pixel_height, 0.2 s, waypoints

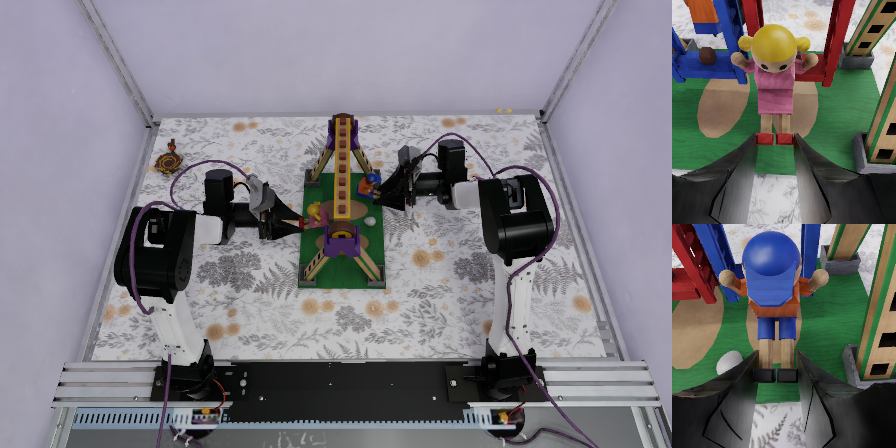R 93 883 602, -99 12 3, 4 5 100, 28. L -98 866 515, 99 10 5, 5 4 -100, 28. Camera 944, -1 86 51, 100 1 0

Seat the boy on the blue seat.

R378193070506495503472 L299227079497505497472
